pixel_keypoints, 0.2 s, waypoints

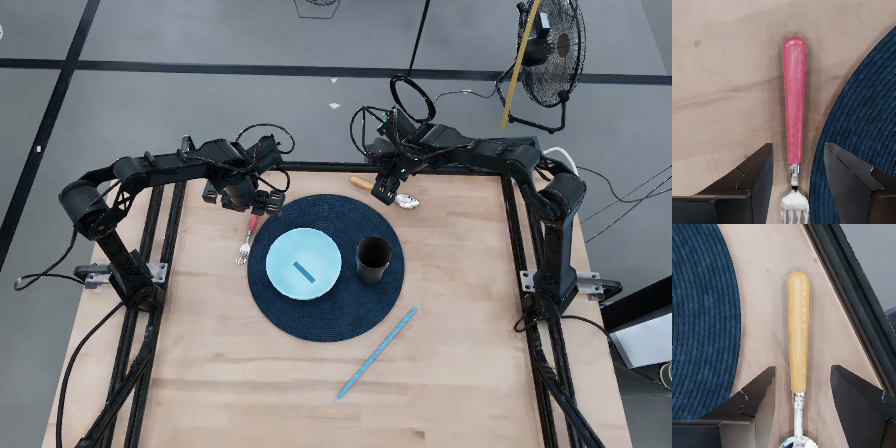R 114 -112 1125, -39 22 89, 44 -81 39, 29. L -206 -33 1083, 1 35 94, 98 20 -9, 29. Camera 1034, 1 -43 -90

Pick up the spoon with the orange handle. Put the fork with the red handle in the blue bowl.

R570418521541454517550428520 L406458522426491519405485520
